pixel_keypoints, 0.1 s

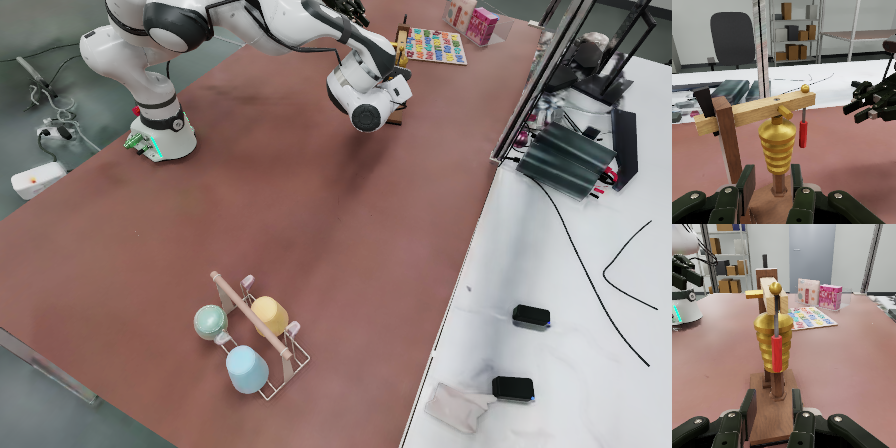R 167 -425 1136, 28 -53 80, 94 30 -14, 34. L 91 -682 1236, 69 72 -5, -64 59 -49, 36. Camera 859, 7 -59 -80

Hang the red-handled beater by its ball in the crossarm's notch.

R545314499542297500561304499 L502167500522206502530200498
